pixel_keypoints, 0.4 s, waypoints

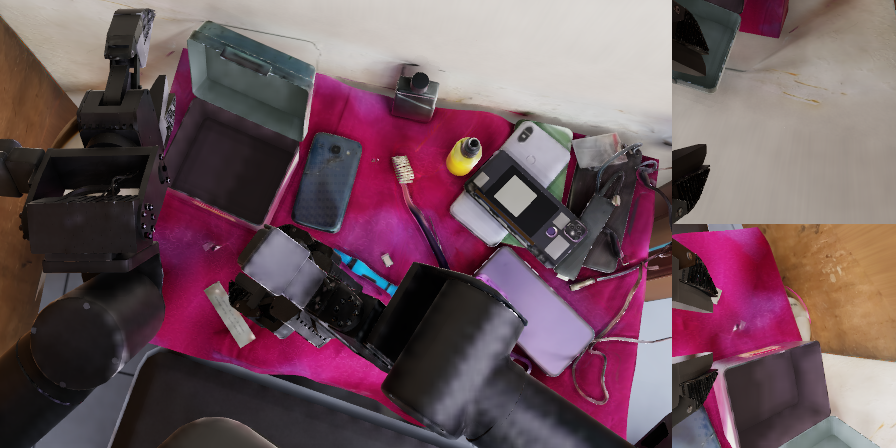R -93 45 966, -54 -24 81, 58 -80 15, 37. L -184 -176 851, 6 -71 71, -7 -71 -70, 62. Camera 1060, 0 -15 -99

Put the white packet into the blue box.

R459634503398614507433554508 L277342491292179493315290495
